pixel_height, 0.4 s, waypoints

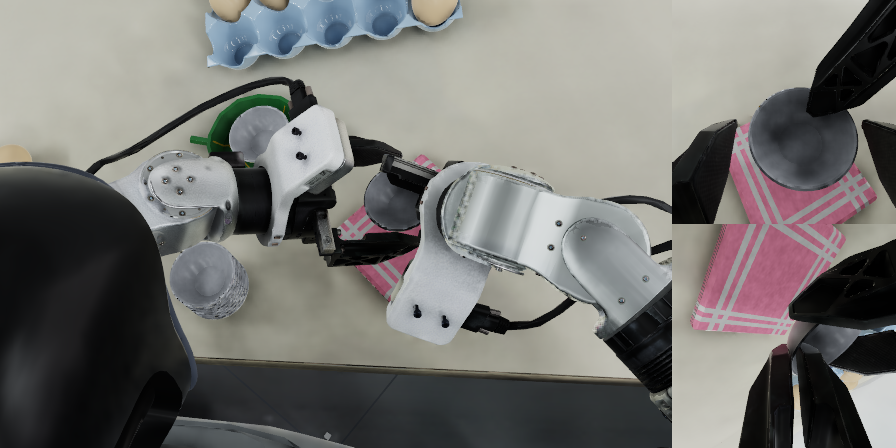R -86 648 293, -37 82 45, -82 -51 25, 4. L -112 646 299, 84 51 17, 21 -2 -98, 72. Camera 727, -22 89 39, 97 24 0

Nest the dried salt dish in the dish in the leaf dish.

R433202080500500500496 L402196083502500500501
